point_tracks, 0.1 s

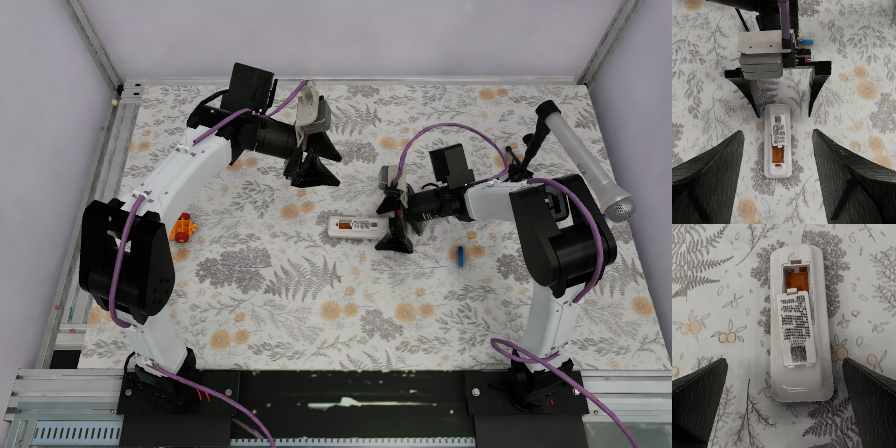R 90 7 1068, -89 20 42, 7 -83 56, 84. L -1 -98 906, 94 20 27, -5 87 -49, 49. Camera 976, -1 -48 -88
0: (436.9, 214.8, 1.018)
1: (379.3, 249.0, 1.039)
2: (380.7, 206.5, 1.097)
10: (267.8, 150.6, 0.874)
11: (334.5, 183.9, 0.889)
12: (336.5, 151.4, 0.923)

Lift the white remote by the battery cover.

0: (445.9, 199.6, 0.980)
1: (385.4, 234.5, 1.001)
2: (385.6, 189.0, 1.053)
10: (267.8, 150.6, 0.874)
11: (334.5, 184.3, 0.888)
12: (336.5, 151.2, 0.923)
